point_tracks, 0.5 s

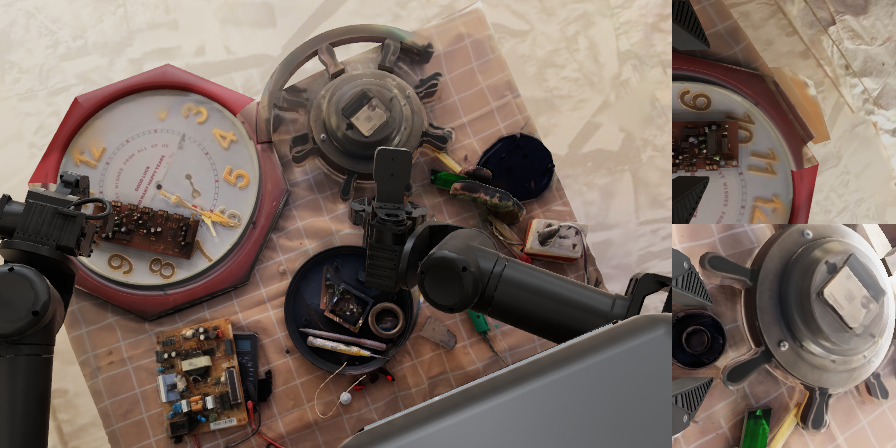R 84 -28 994, 3 -24 97, 100 7 -1, 67. L -394 19 879, -24 13 96, 21 -96 19, 108. Camera 992, 0 -19 -98
0: (390.4, 224.8, 0.877)
1: (360.1, 205.7, 0.994)
2: (412.1, 209.4, 0.993)
10: (53.4, 226.0, 0.764)
11: (83.2, 195.6, 0.891)
12: (58.0, 278.5, 0.868)

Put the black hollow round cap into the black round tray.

0: (390.5, 225.9, 0.880)
1: (368.0, 207.0, 0.996)
2: (404.2, 209.5, 0.996)
10: (53.3, 226.1, 0.764)
11: (83.3, 195.7, 0.891)
12: (58.0, 278.5, 0.868)
